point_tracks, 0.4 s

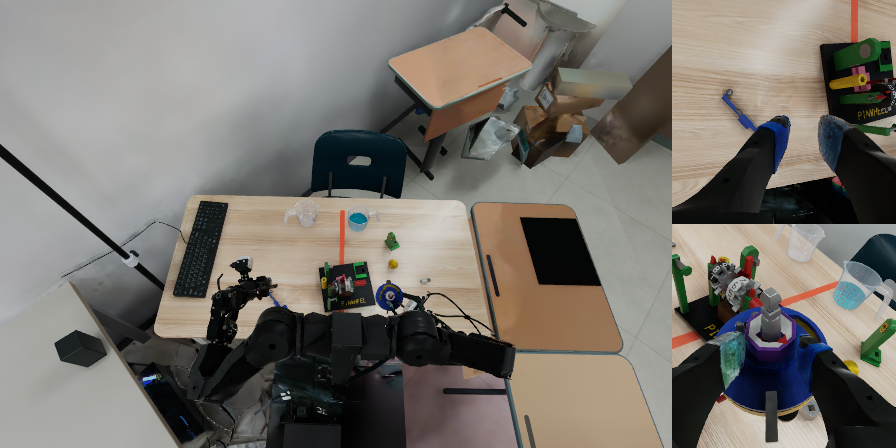R 181 237 1123, -69 -48 54, 64 -75 16, 31. L -220 183 1113, 35 -10 93, 92 -16 -36, 19. Camera 1268, 2 -50 -87
0: (423.6, 321.5, 1.058)
1: (387.6, 304.3, 1.119)
2: (397.5, 291.7, 1.127)
10: (244.6, 292.1, 1.001)
11: (272.1, 280.8, 1.106)
12: (261.7, 282.1, 1.120)

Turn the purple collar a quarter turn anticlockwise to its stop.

0: (418.2, 333.1, 1.058)
1: (392.1, 305.2, 1.132)
2: (397.1, 301.6, 1.134)
10: (244.6, 292.0, 1.001)
11: (272.1, 280.8, 1.106)
12: (261.6, 282.1, 1.120)
